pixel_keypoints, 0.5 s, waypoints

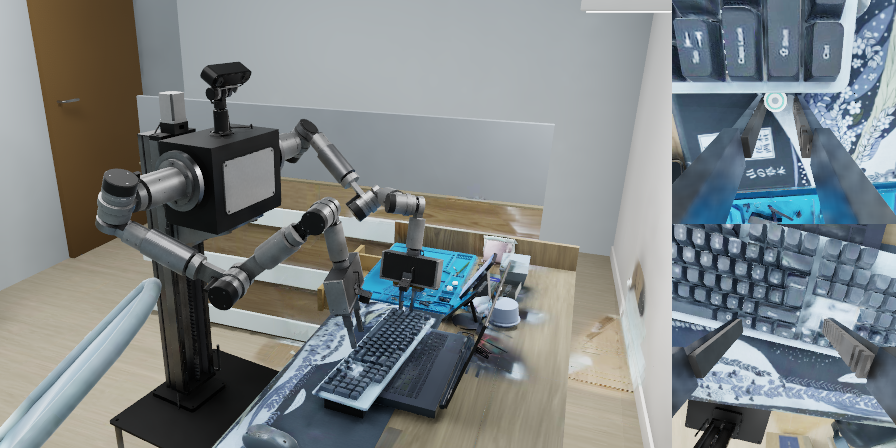R 48 255 1361, 21 93 29, -25 34 -91, 67. L 188 254 1616, -11 99 13, -89 -16 44, 22. Base. Camera 809, 0 -94 -34

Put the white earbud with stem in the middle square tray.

R510595500525650502517680498 L574572502562633501574637503 B500500500
